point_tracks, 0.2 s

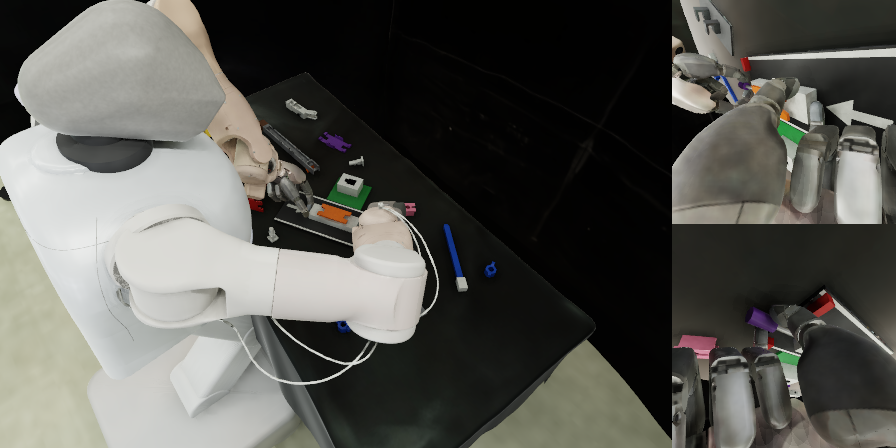R 107 24 1162, 8 49 87, -44 80 -41, 13, tips -41 -86 195, -40 -106 195, -22 -78 97, -3 -80 91, 16 -85 80. L -76 -32 1187, 37 89 26, 9 -32 94, 26, tips -43 79 195, -42 113 195, -25 78 97, -3 80 93, 15 86 83. Camera 950, -1 -61 -79
0: (377.9, 209.1, 1.058)
1: (380.2, 228.2, 1.169)
2: (375.2, 238.5, 1.156)
3: (-0.041, -0.086, 0.195)
4: (-0.040, -0.106, 0.195)
5: (-0.022, -0.078, 0.097)
6: (-0.003, -0.080, 0.091)
7: (0.016, -0.085, 0.080)
10: (288.6, 169.8, 1.155)
11: (308.3, 209.5, 1.208)
12: (305.6, 214.5, 1.165)
13: (-0.043, 0.079, 0.195)
14: (-0.042, 0.113, 0.195)
15: (-0.025, 0.078, 0.097)
16: (-0.003, 0.080, 0.093)
17: (0.015, 0.086, 0.083)

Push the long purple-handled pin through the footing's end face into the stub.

0: (376.4, 208.7, 1.059)
1: (378.0, 229.8, 1.167)
2: (374.9, 236.1, 1.159)
4: (-0.040, -0.107, 0.195)
10: (288.6, 169.9, 1.155)
11: (308.3, 209.4, 1.209)
12: (305.5, 214.8, 1.164)
13: (-0.043, 0.080, 0.195)
